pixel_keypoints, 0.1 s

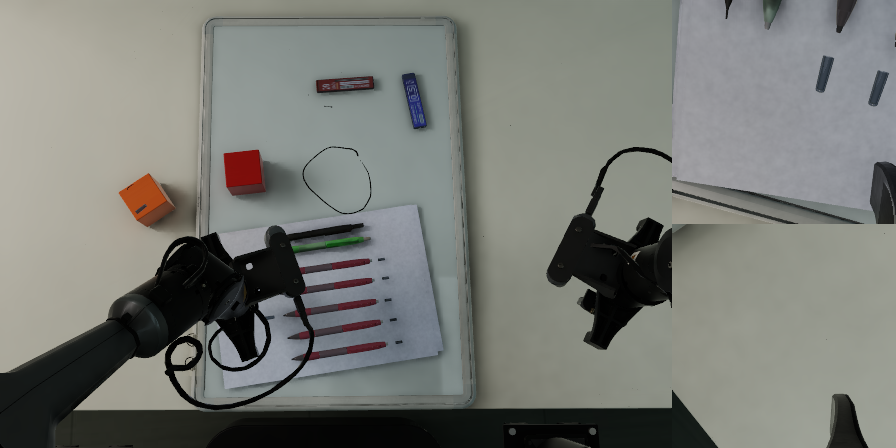R 323 79 742, -1 19 98, 49 -85 17, 39. L -128 102 793, -1 20 98, 35 92 -19, 4. Camera 865, 1 -20 -98

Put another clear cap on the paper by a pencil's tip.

R807580500747628500768562501 L409645497422661498420639497
